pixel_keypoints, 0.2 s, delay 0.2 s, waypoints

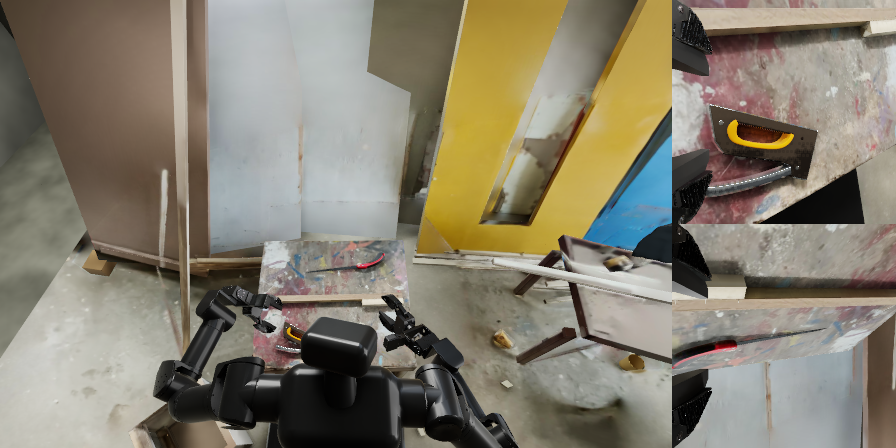R 180 321 1376, -54 -38 75, 7 -91 -41, 64. L -229 379 1379, 58 53 62, -22 84 -50, 66. Camera 1441, 1 -55 -83

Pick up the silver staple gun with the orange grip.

R562647497540635499541608492 L425626501441660500448634496
